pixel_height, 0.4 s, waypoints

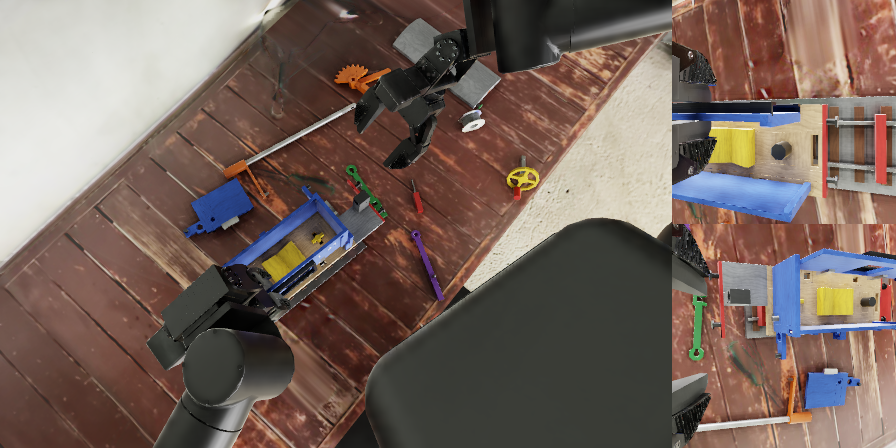R 67 747 354, -47 85 -25, -59 -9 80, 70. L -109 765 90, 20 96 17, -63 0 78, 15. Camera 953, 0 96 27, 100 0 0

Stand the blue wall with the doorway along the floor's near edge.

R372149206499500500501 L275292178499500501485
